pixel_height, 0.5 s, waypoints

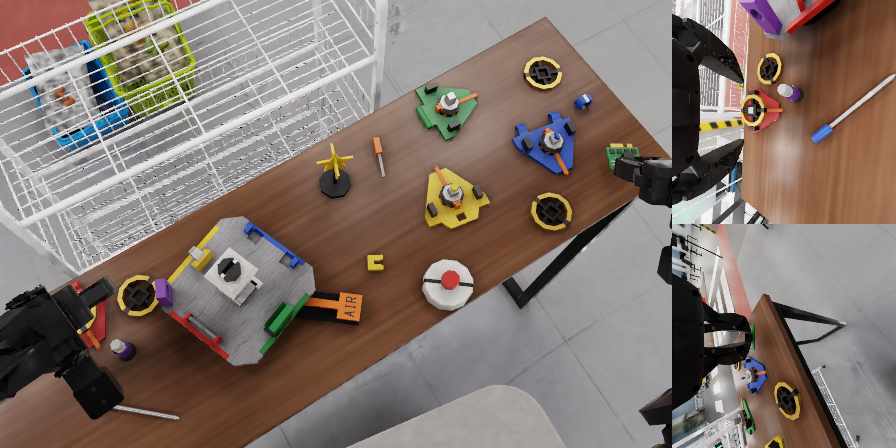R 466 992 484, -3 78 62, -100 -3 -1, 16. L -392 999 244, -25 92 31, -80 -1 -60, 98. Camera 1089, 0 93 36, 100 0 0

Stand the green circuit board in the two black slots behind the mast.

R549154197454513534484 L070311091500500500499
